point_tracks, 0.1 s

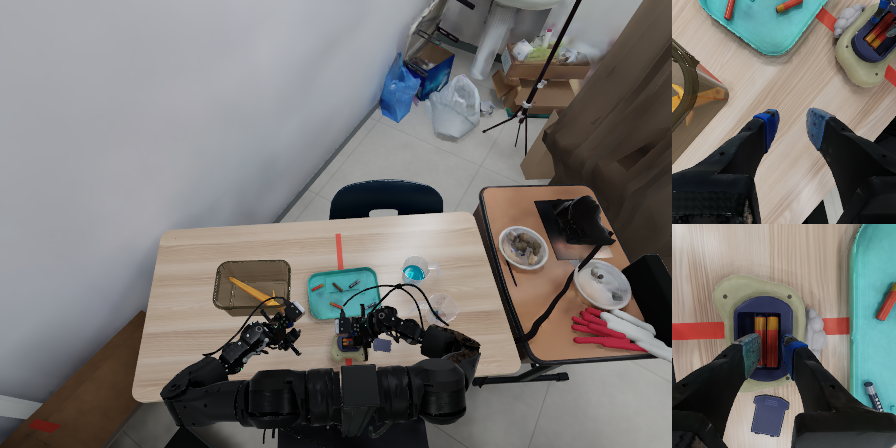R 42 354 1180, -47 48 74, -3 -84 53, 17. L -121 308 1123, 39 14 91, 68 62 -39, 23. Camera 1244, 0 -53 -85
0: (370.4, 327.7, 1.091)
1: (349.9, 344.7, 1.170)
2: (349.4, 332.8, 1.189)
10: (272.9, 333.3, 1.014)
11: (299.7, 334.0, 1.115)
12: (290.3, 323.2, 1.132)

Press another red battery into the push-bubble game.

0: (370.7, 326.0, 1.083)
1: (350.1, 343.1, 1.162)
2: (349.6, 331.4, 1.181)
10: (272.9, 333.3, 1.014)
11: (299.8, 334.1, 1.115)
12: (290.2, 323.1, 1.132)
